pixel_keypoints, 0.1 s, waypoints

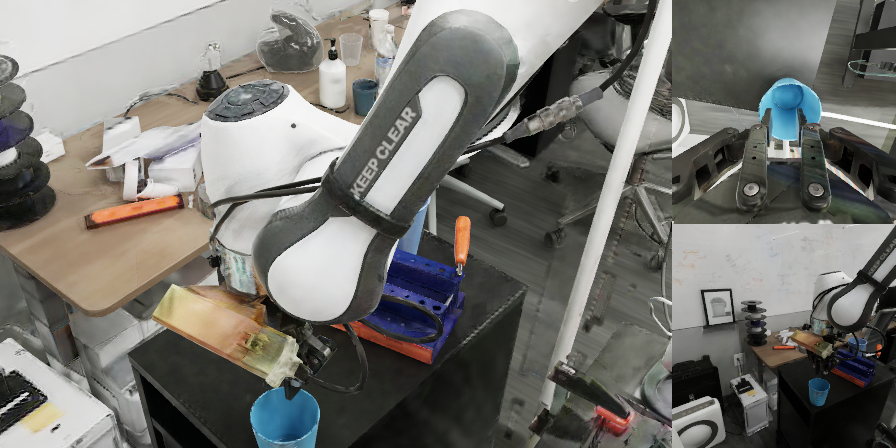R -59 171 784, 3 79 62, 84 31 -44, 26. Camera 739, 0 -79 -61

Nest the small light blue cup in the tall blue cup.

R441632496428735496466765495
